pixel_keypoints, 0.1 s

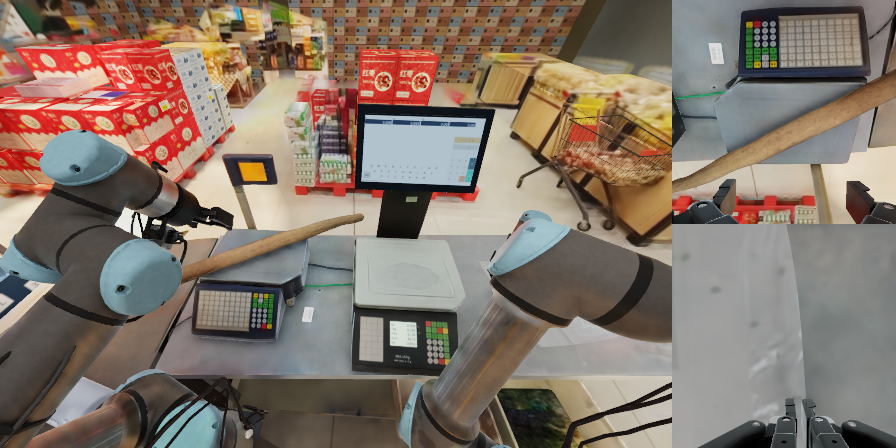R 622 231 935, 1 80 60, -100 7 -7, 9. L -304 3 604, 8 29 95, -99 -6 10, 87. Camera 847, -1 -73 -68

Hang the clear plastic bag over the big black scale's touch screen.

R692536438679572442675572443 L346477500358500501400504499
